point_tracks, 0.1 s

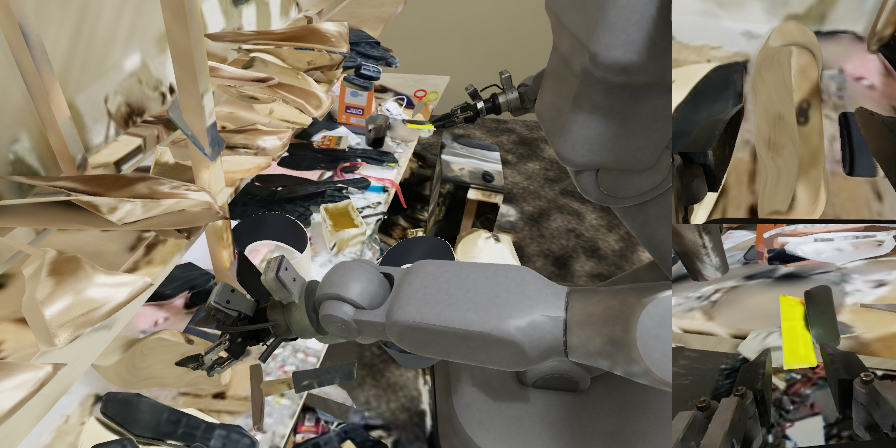R 317 -315 1436, -93 28 24, 1 -63 78, 36. L -228 185 710, -86 30 42, 15 -63 76, 74. Camera 680, 1 -77 -63
0: (474.9, 111.1, 1.407)
1: (438.1, 128.1, 1.414)
2: (435.3, 119.9, 1.458)
10: (249.6, 326.6, 0.660)
11: (200.8, 319.0, 0.745)
12: (177.0, 369.0, 0.674)

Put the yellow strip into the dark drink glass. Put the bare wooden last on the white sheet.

0: (471.6, 114.0, 1.415)
1: (434.9, 130.9, 1.423)
2: (432.3, 122.8, 1.465)
10: (231.8, 333.0, 0.670)
11: (185.5, 324.9, 0.756)
12: (160.4, 375.1, 0.683)
